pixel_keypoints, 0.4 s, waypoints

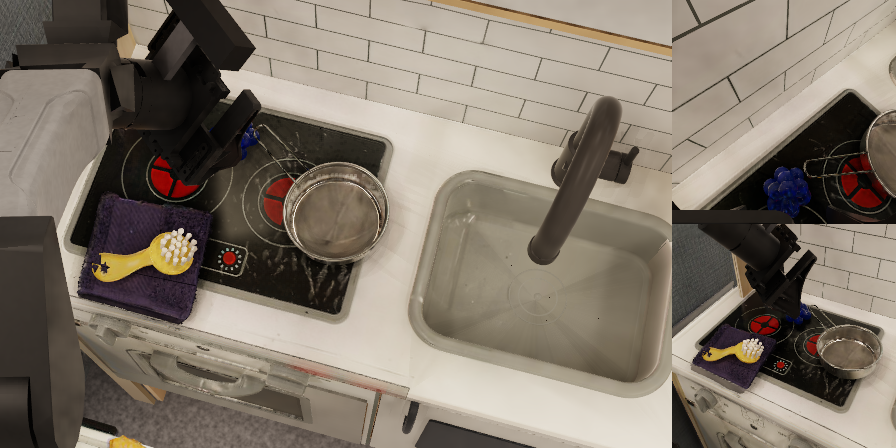R -119 -86 897, 56 -7 82, 57 76 -32, 69. Camera 916, 0 -36 -93

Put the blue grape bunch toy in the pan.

R301370530368322526414418529
